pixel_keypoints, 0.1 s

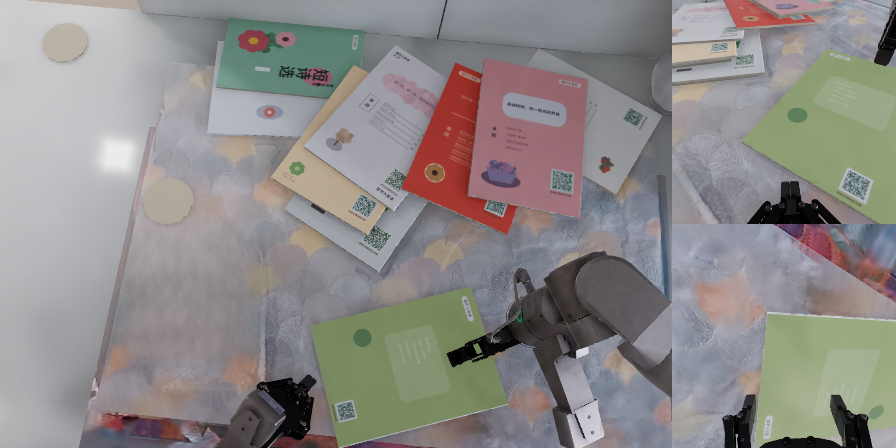R 193 168 914, -24 35 90, -91 24 -33, 70. L -38 218 933, 60 -48 64, 75 63 -22, 0. Camera 962, 0 -34 -94

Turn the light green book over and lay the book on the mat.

R674665514669677511613714517 L414827503478746503467731503
